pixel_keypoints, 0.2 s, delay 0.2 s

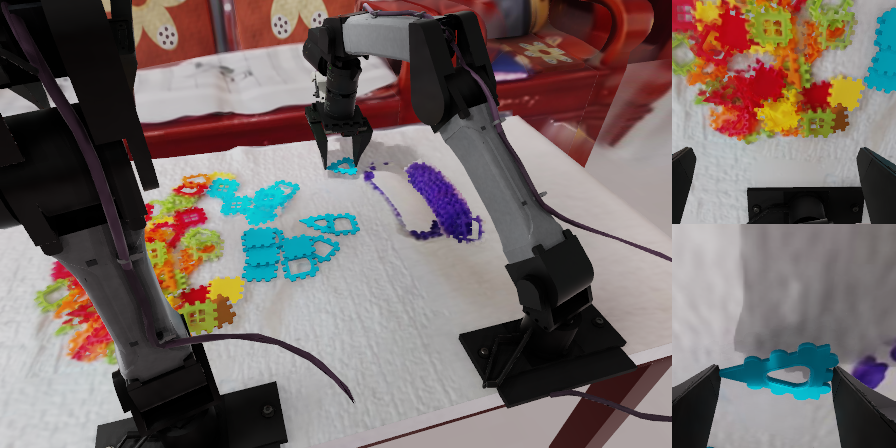R 7 -129 915, -9 66 75, 96 -14 24, 61. L -282 -145 520, -11 38 92, 96 -18 19, 87. Camera 529, 0 -76 -65

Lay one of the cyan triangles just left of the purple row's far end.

R510327499493404505512401494 L203183500
